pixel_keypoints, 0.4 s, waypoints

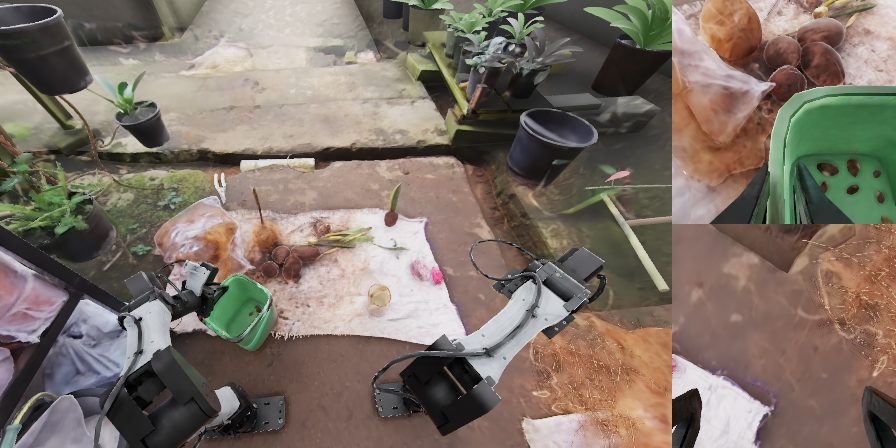R 452 191 635, 41 36 84, 54 65 -54, 94. L -326 182 760, 44 -13 89, 86 34 -38, 15. Camera 842, -3 -63 -78

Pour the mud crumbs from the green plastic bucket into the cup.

R700610500668593497709648505 L349619505390598509386593502
